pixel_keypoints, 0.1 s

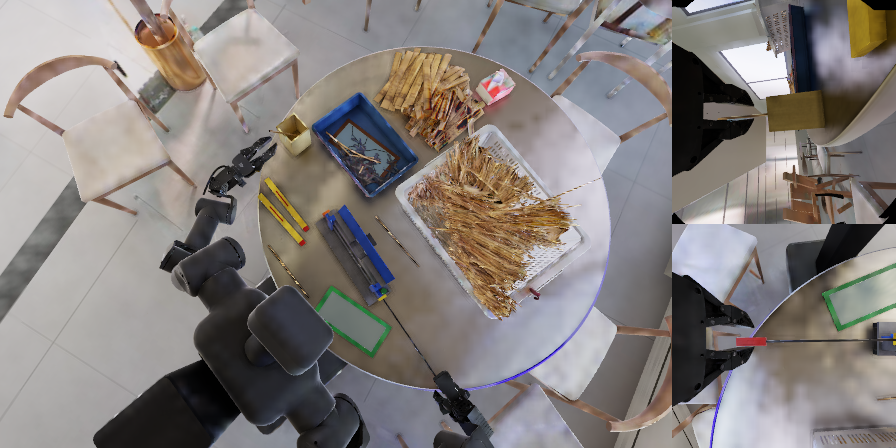R 357 545 1256, -7 10 99, 84 -54 11, 37. L -232 -292 1377, 74 -66 13, -67 -74 5, 26. Camera 1450, 0 -20 -98

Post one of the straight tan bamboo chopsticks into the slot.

R622766500600755500616738501 L409411504427370504438385505
